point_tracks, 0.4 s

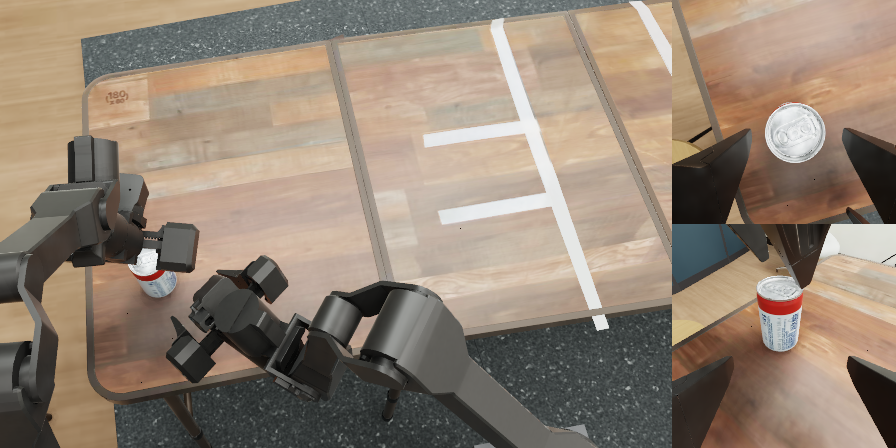R -190 105 969, -68 -31 66, 64 -68 34, 86. L -272 39 962, 3 19 98, 100 8 -4, 67. Camera 989, 0 -46 -89
0: (252.3, 334.0, 0.889)
1: (173.5, 326.2, 0.951)
2: (227.1, 271.8, 0.987)
10: (111.1, 237.3, 0.844)
11: (172.0, 254.5, 0.960)
12: (110.4, 249.2, 0.964)

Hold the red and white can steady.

0: (246.7, 339.9, 0.918)
1: (166.2, 327.2, 0.970)
2: (219.1, 273.6, 1.007)
10: (84.5, 225.6, 0.843)
11: (154.1, 271.3, 0.937)
12: (124.1, 226.2, 0.970)
